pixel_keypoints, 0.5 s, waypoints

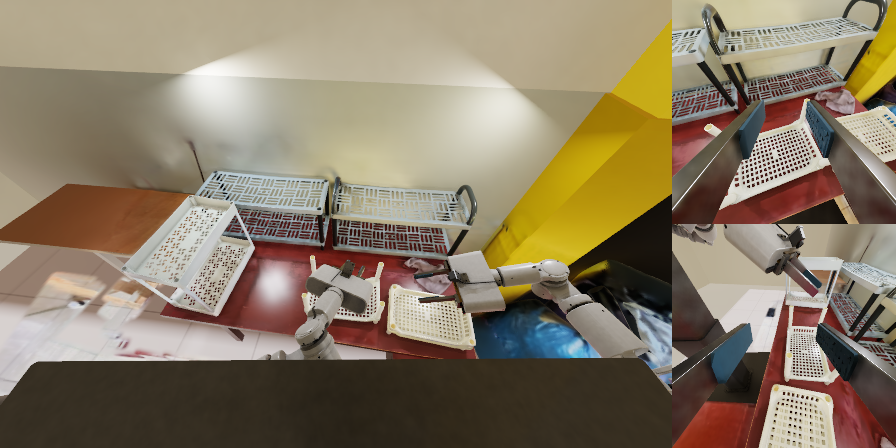R 246 185 661, -93 22 29, 2 -76 65, 65. L 59 136 726, 35 -22 91, 91 32 -27, 42. Base. Camera 963, 0 -66 -75

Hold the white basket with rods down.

R630586500588615504581577496 L506590500527568502511559499 B517500503
